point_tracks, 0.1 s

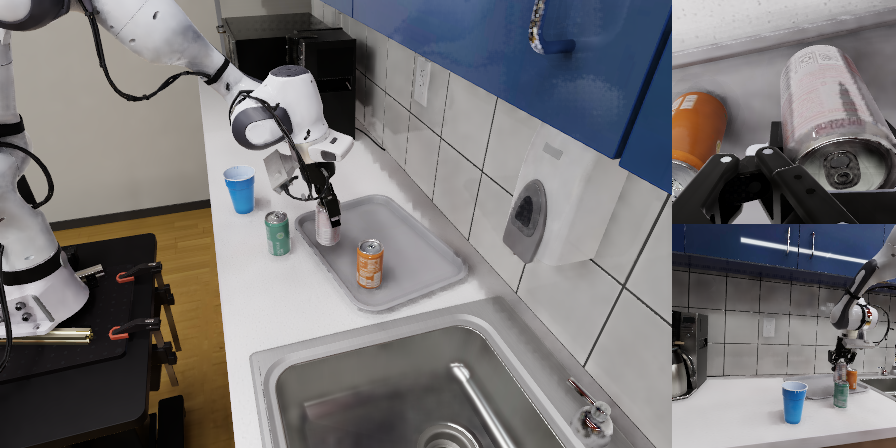R -9 -18 999, 22 76 61, -28 -55 79, 59. Camera 676, -1 -82 -57
0: (319.0, 172.6, 0.926)
1: (336.7, 225.4, 0.968)
2: (327.4, 207.2, 1.030)

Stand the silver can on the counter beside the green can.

0: (303.9, 172.9, 0.899)
1: (322.1, 221.6, 0.957)
2: (317.9, 212.5, 0.987)
